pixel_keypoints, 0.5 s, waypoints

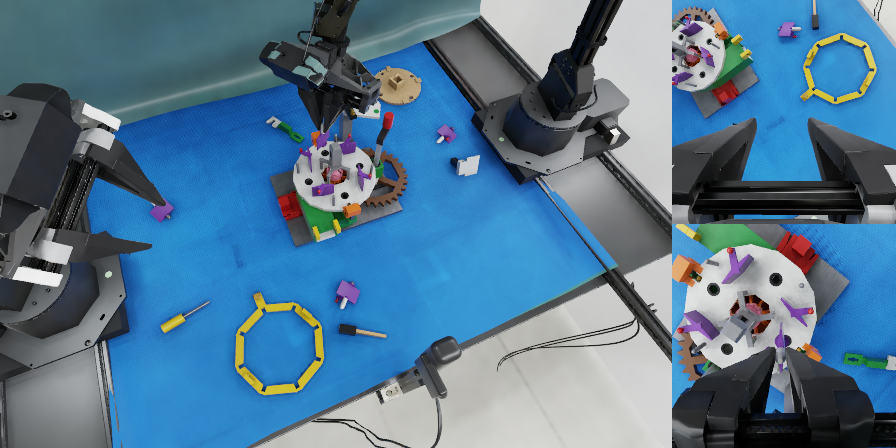R -22 -167 626, -16 66 73, -84 -48 24, 7. L -188 -2 376, 56 31 76, -20 95 -24, 39. Camera 646, 2 -46 -89

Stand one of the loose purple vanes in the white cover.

R501252532494358532484350529 L154441518286576483312488509
